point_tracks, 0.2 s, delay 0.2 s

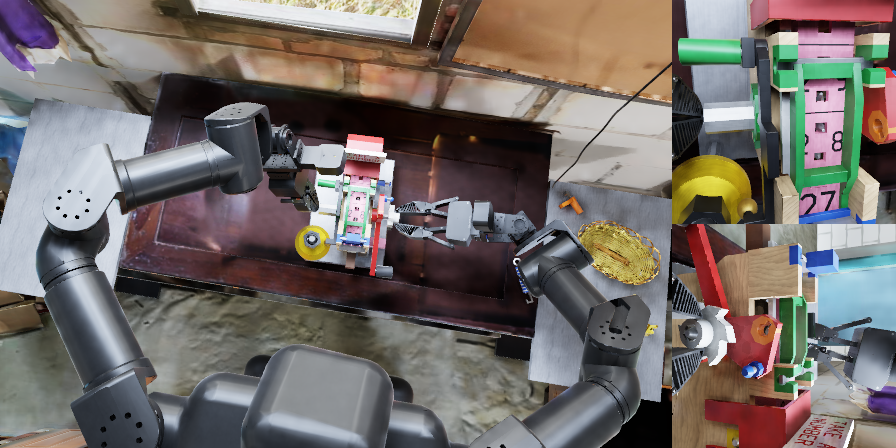R 133 -9 1264, -95 -7 29, 13 -97 18, 21. L -51 -37 1260, 30 46 83, -20 88 -42, 0. Camera 1376, 0 -19 -98
0: (460.7, 223.8, 1.229)
1: (400.0, 229.4, 1.260)
2: (402.2, 209.8, 1.268)
10: (289.4, 174.3, 1.160)
11: (309.7, 209.9, 1.256)
12: (311.9, 201.4, 1.264)

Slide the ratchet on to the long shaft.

0: (460.6, 223.9, 1.228)
1: (400.6, 224.1, 1.262)
2: (401.7, 214.4, 1.265)
10: (289.3, 174.3, 1.160)
11: (309.7, 210.0, 1.256)
12: (311.8, 201.5, 1.264)
